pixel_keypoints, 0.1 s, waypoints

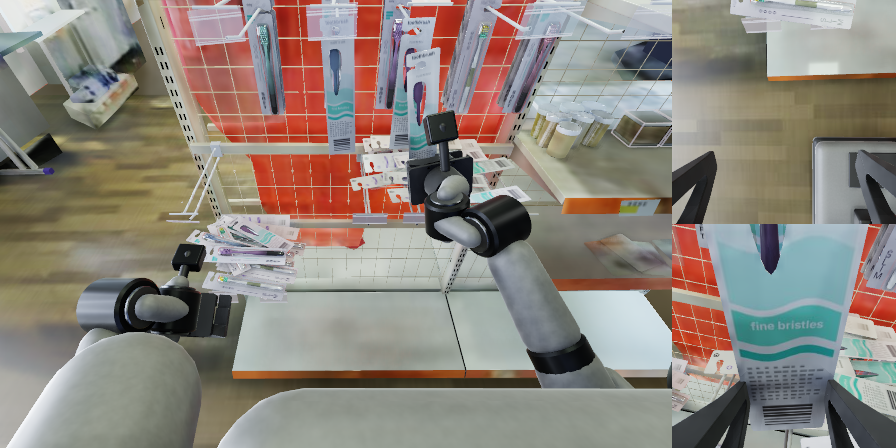R 160 -113 607, -10 -51 86, 98 -20 -1, 46. L -247 164 595, -8 31 95, 100 6 6, 89. Base. Camera 1296, 0 -70 -72

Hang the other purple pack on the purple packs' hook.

R604445492565402487598398490 L337631500394639500332635501 B500500500
